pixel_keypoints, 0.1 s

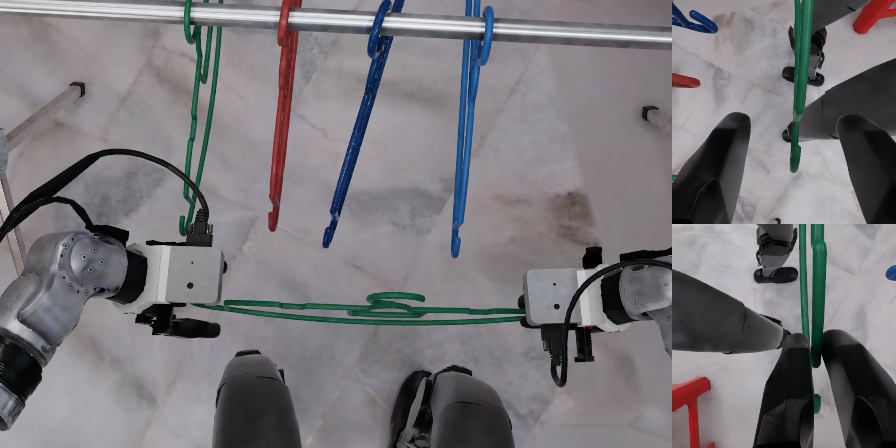R 197 88 971, -60 18 78, -4 -98 19, 5. L -120 71 944, 60 23 76, -8 97 -23, 49. Camera 1706, 0 -20 -98

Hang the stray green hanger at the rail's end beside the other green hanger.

R794609500695645500693616499 L292580507381669506388560507
